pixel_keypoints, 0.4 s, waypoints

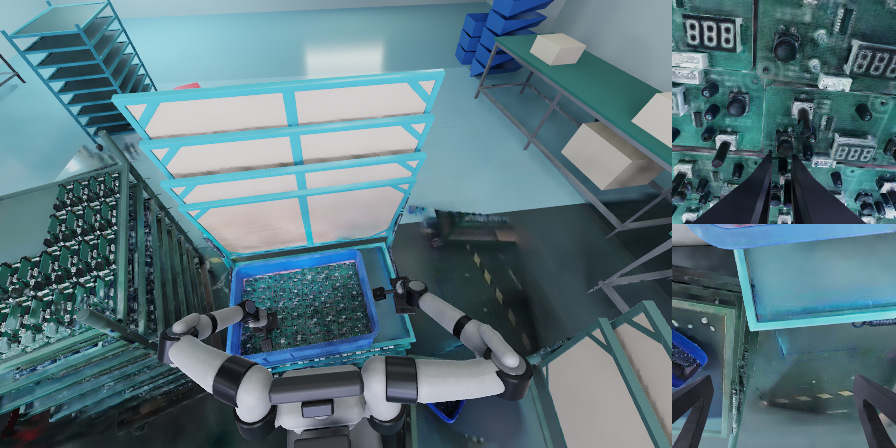R 243 295 1041, 3 59 81, -7 -80 59, 89. L -286 451 1173, 1 61 79, -97 20 -13, 12. Camera 1218, -2 -62 -79

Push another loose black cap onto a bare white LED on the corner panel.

R568596500566634503560597497 L428642496432656497436654495
